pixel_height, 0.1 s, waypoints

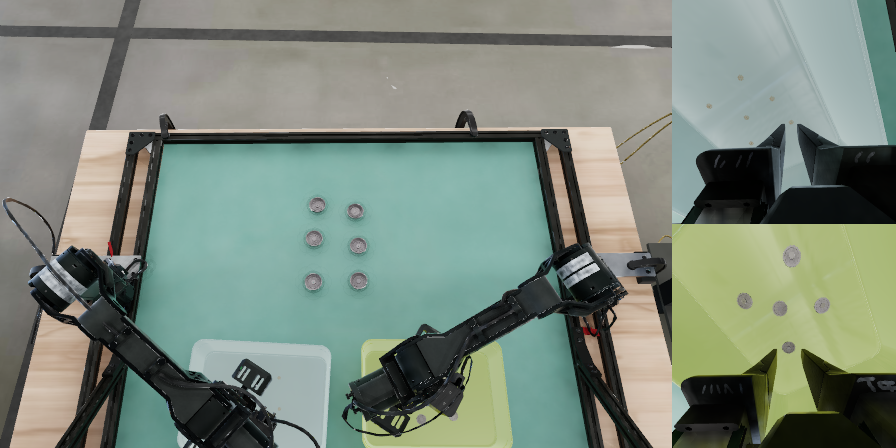R 116 985 129, 3 100 2, -54 4 -84, 28. L -196 986 70, -2 100 2, -53 1 -85, 14. Camera 1017, -1 91 41, 100 1 0

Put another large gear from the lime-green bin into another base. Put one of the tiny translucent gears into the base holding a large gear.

R406384015499500500501 L234420015500499500499
